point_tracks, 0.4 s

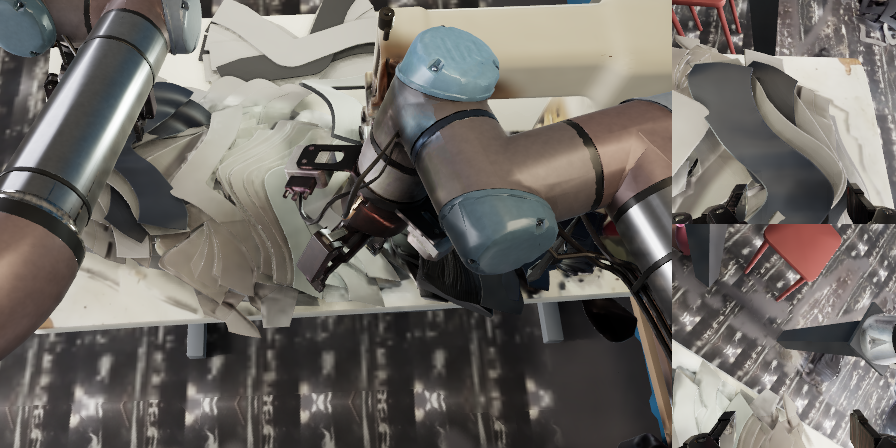R 7 49 752, -28 57 77, -72 40 -56, 88. L -341 -134 980, -7 68 73, -100 -1 -8, 80. Camera 1011, 0 -37 -93
0: (376.2, 205.0, 0.660)
1: (373.8, 246.6, 0.783)
2: (307.5, 287.4, 0.722)
10: (94.6, 67.9, 0.892)
11: (77.1, 135.0, 0.976)
12: (144.5, 136.2, 0.984)

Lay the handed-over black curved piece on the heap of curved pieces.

0: (376.3, 204.9, 0.660)
1: (373.7, 246.5, 0.783)
2: (307.6, 287.3, 0.722)
10: (84.6, 48.4, 0.790)
11: (63.4, 124.8, 0.874)
12: (144.3, 126.2, 0.883)
